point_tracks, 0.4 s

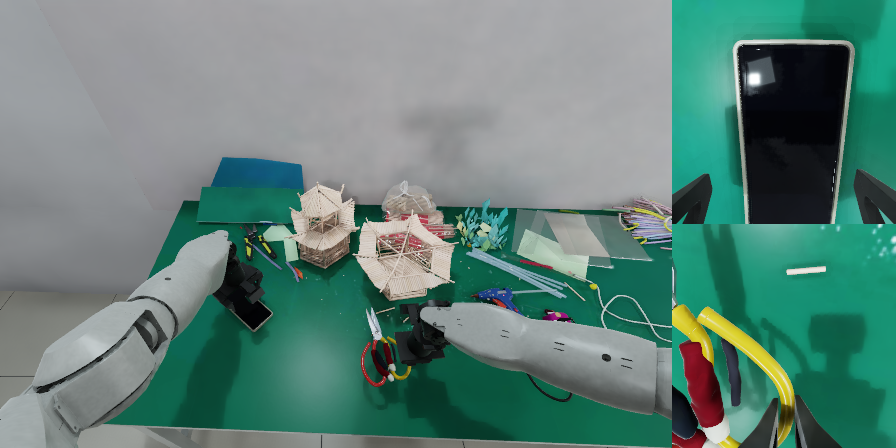R 181 332 821, -9 66 75, 99 -2 13, 10. L -269 216 977, 11 74 66, -65 56 -52, 88. Base. Camera 909, 0 -69 -73
0: (423.3, 339.2, 0.731)
1: (403.4, 358.8, 0.819)
2: (415.3, 357.9, 0.823)
10: (231.5, 271.1, 0.898)
11: (229.8, 310.2, 0.950)
12: (258.7, 285.4, 1.005)
base: (0.000, 0.000, 0.000)

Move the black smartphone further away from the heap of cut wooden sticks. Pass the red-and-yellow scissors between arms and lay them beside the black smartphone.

0: (423.2, 339.4, 0.731)
1: (405.4, 358.9, 0.819)
2: (413.1, 358.3, 0.822)
10: (240.4, 273.6, 0.860)
11: (239.4, 311.0, 0.920)
12: (267.9, 289.4, 0.962)
base: (0.000, 0.000, 0.001)
